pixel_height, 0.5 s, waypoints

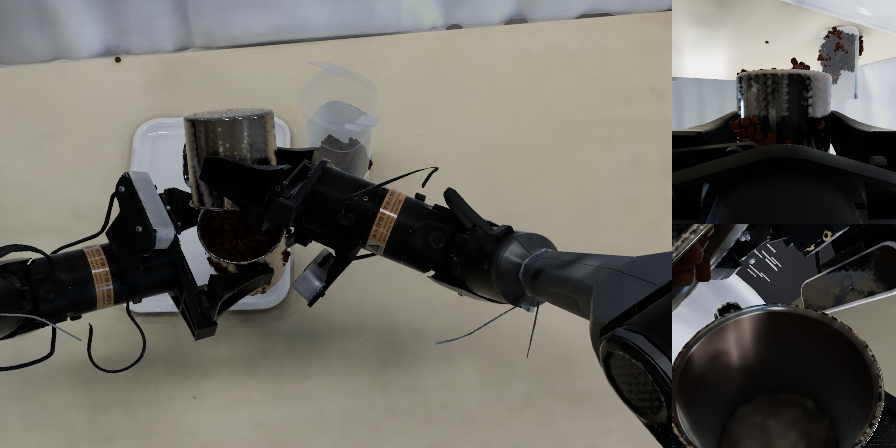R -95 598 380, -92 -8 38, -21 -72 -66, 79. L -96 696 353, 85 33 41, -44 2 90, 79. Camera 836, -1 88 47, 100 1 0

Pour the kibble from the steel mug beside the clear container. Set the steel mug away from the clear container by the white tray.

R239154257466502508459 L229224133503491498459
